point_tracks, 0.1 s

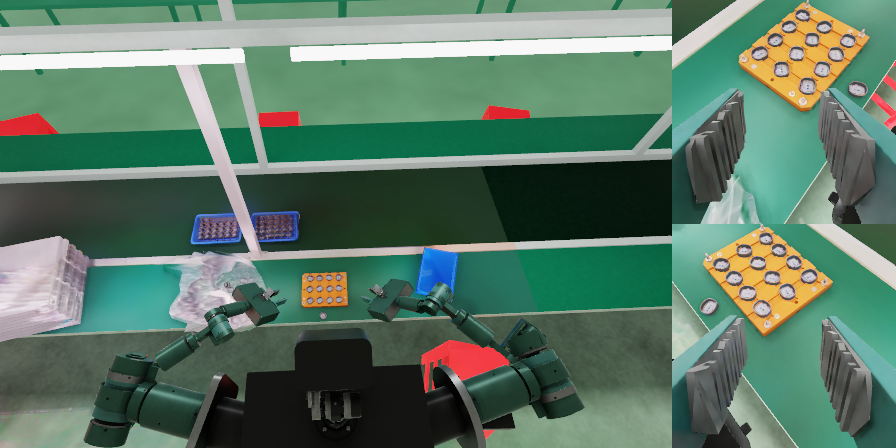R 120 261 1370, -56 2 83, 63 -64 44, 38. L -210 271 1373, 55 -2 83, 66 61 -43, 38. Camera 1440, -1 -57 -82
0: (390.5, 299.6, 1.270)
1: (363.6, 300.4, 1.357)
2: (373.0, 289.0, 1.382)
10: (255.7, 303.4, 1.273)
11: (284.1, 302.5, 1.360)
12: (274.8, 291.6, 1.385)

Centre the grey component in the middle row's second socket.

done
